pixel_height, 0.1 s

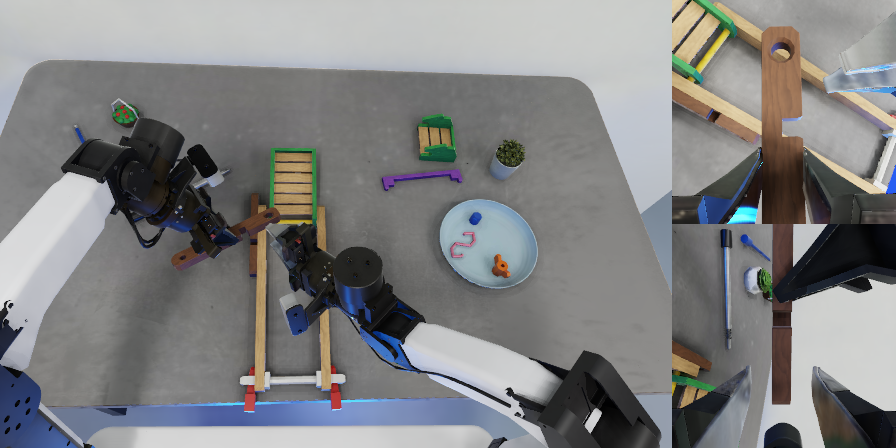R -42 654 329, -72 25 65, -14 -97 21, 36. L -117 660 335, 55 83 7, 51 -27 -82, 24. Camera 842, 7 88 48, 100 -8 0

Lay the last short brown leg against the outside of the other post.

R269233185500500500501 L227235183500500500476
